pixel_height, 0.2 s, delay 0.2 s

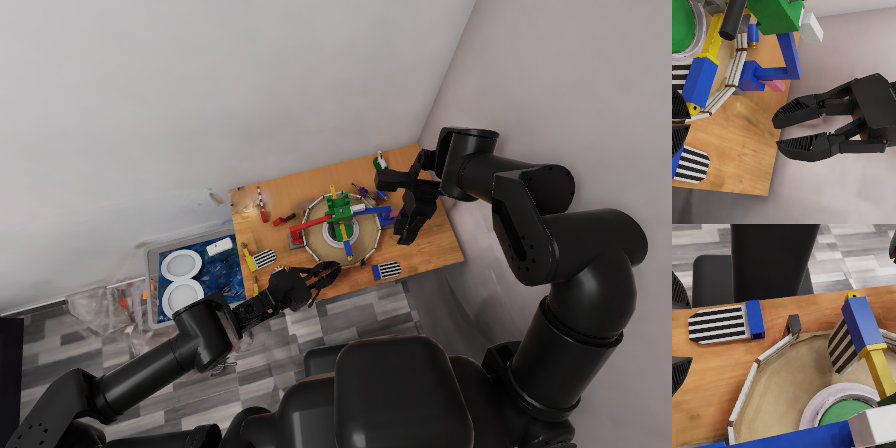R 161 795 227, -23 85 -48, -9 47 88, 31. L -12 779 139, 79 37 49, 53 -3 -84, 3. Camera 908, -1 95 31, 100 1 0

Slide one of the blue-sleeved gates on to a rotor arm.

R401237113500500500501 L334266133495475508499
